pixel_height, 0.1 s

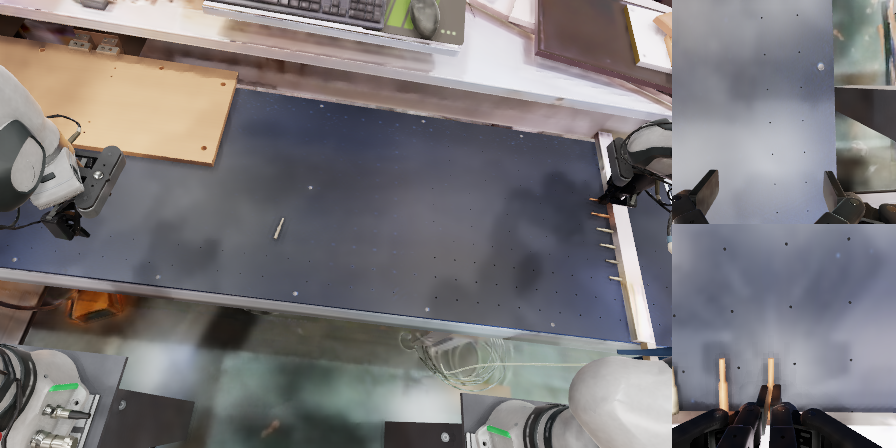R 829 820 529, 0 100 0, 17 0 99, 7. L -388 708 351, 1 100 0, -18 0 -98, 89. Camera 838, 10 89 45, 99 -11 0

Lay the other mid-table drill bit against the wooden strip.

R604200018500500500498 L096215130
